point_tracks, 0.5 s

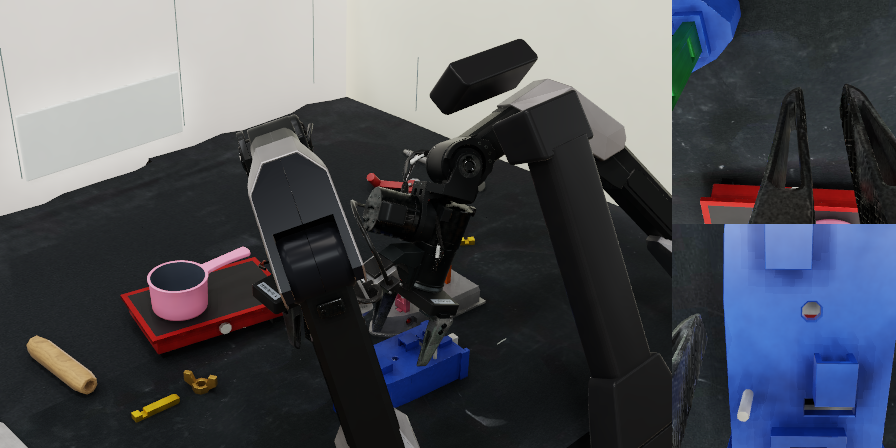R 85 151 1312, -30 92 27, -59 -40 71, 93. L -39 130 1184, 1 87 49, -81 30 -51, 19. Camera 843, 0 -87 -49
0: (431.0, 256.2, 1.280)
1: (429.0, 360.8, 1.272)
2: (374.4, 319.3, 1.352)
10: (299.7, 246.6, 1.125)
11: (289.2, 339.7, 1.175)
12: (316.1, 328.1, 1.194)

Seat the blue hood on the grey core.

0: (433.4, 265.4, 1.292)
1: (431.0, 369.3, 1.282)
2: (376.3, 327.5, 1.362)
10: (299.8, 246.6, 1.125)
11: (288.9, 339.9, 1.174)
12: (316.5, 328.0, 1.194)
